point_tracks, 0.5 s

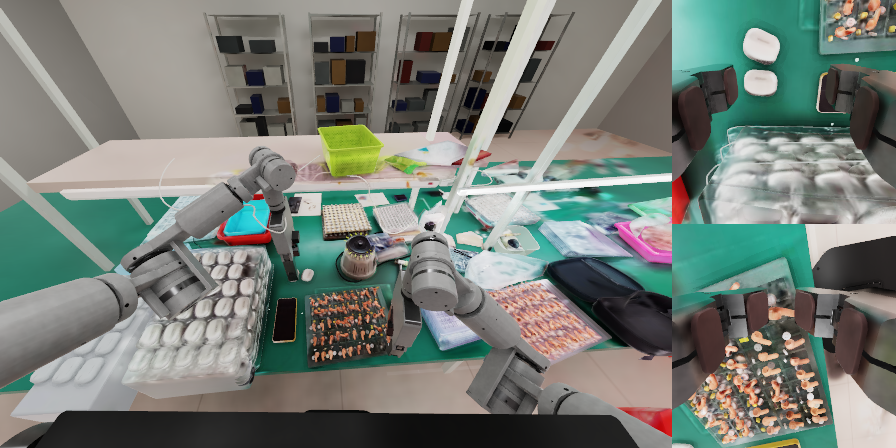R 180 381 710, 0 76 65, -21 63 -75, 27. L -161 162 856, 6 73 69, 6 68 -73, 102. Base. Camera 818, 0 -76 -65
0: (398.1, 323.9, 0.633)
1: (391.4, 333.8, 0.728)
2: (391.1, 348.8, 0.693)
10: (288.7, 245.1, 0.774)
11: (293.8, 278.7, 0.812)
12: (296.1, 253.1, 0.901)
base: (0.000, 0.000, 0.000)

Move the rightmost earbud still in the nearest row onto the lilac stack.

0: (404.9, 319.3, 0.629)
1: (397.4, 329.8, 0.725)
2: (397.3, 344.6, 0.690)
10: (288.7, 245.1, 0.774)
11: (293.8, 278.6, 0.812)
12: (296.0, 253.2, 0.901)
